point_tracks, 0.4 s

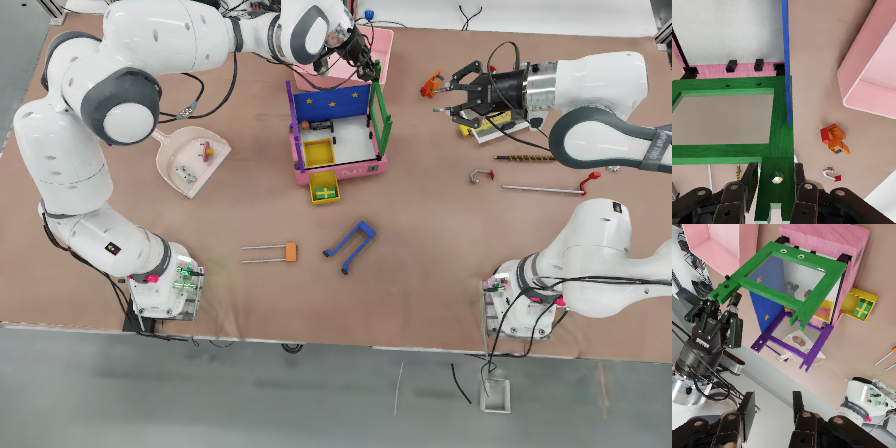R 230 -274 797, -82 -7 56, 10 96 26, 32. L 104 -421 990, 55 21 81, -14 -93 33, 30. Camera 1090, 1 -32 -95
0: (497.2, 93.7, 0.730)
1: (438.9, 88.4, 0.790)
2: (439.4, 113.1, 0.804)
10: (351.4, 45.2, 0.893)
11: (372.1, 64.5, 0.998)
12: (375.2, 79.0, 0.982)

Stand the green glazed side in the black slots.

0: (497.2, 93.7, 0.730)
1: (438.9, 88.5, 0.790)
2: (439.4, 113.0, 0.804)
10: (350.6, 46.7, 0.895)
11: (372.1, 70.5, 0.996)
12: (373.4, 76.3, 0.989)
